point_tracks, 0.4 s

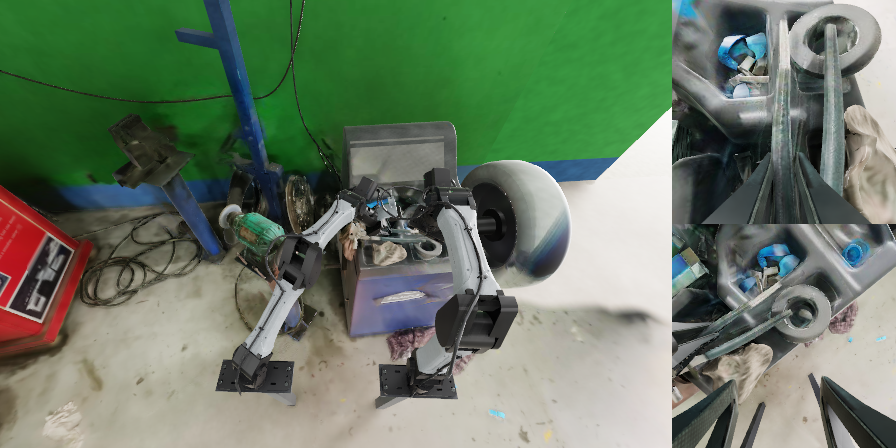R 267 20 792, 14 28 95, 85 46 -27, 57. L 187 21 953, 72 42 55, 1 78 -62, 17. Camera 1676, 0 -62 -79
0: (434.0, 218.6, 0.679)
1: (413.7, 224.9, 0.803)
2: (438.1, 236.9, 0.782)
10: (366.1, 215.2, 0.887)
11: (389.0, 234.1, 0.941)
12: (387.6, 225.9, 0.964)

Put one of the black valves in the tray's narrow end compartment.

0: (434.3, 218.5, 0.677)
1: (414.1, 224.8, 0.801)
2: (438.1, 236.8, 0.781)
10: (367.0, 205.5, 0.855)
11: (394.0, 222.9, 0.901)
12: (393.3, 218.1, 0.915)
